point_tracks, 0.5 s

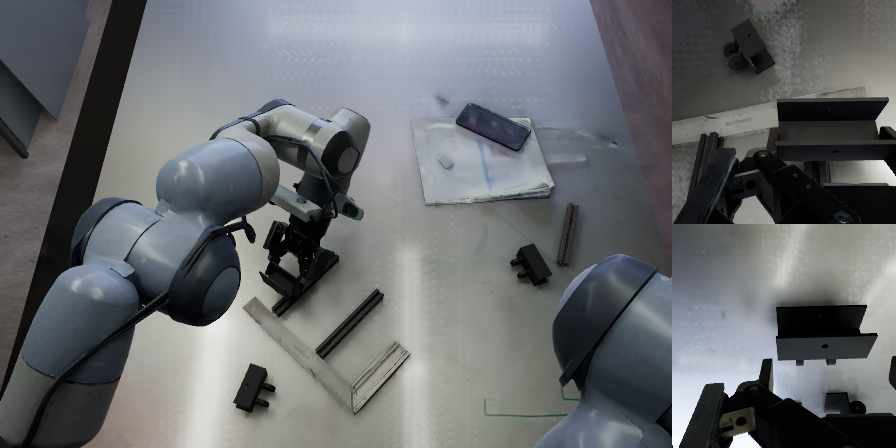R 493 218 1099, -14 0 99, -96 22 -14, 88. L -102 113 1163, -40 91 15, -69 -40 60, 77. Camera 1105, 0 -52 -85
0: (651.7, 358.9, 0.980)
1: (634.7, 337.0, 1.107)
2: (581.2, 352.0, 1.092)
10: (306.9, 226.3, 1.145)
11: (266.9, 271.8, 1.192)
12: (299.1, 294.9, 1.134)

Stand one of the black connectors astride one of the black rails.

0: (651.8, 358.9, 0.981)
1: (634.9, 337.0, 1.107)
2: (581.2, 352.0, 1.092)
10: (308.5, 228.6, 1.146)
11: (276.1, 279.0, 1.182)
12: (295.1, 292.3, 1.148)
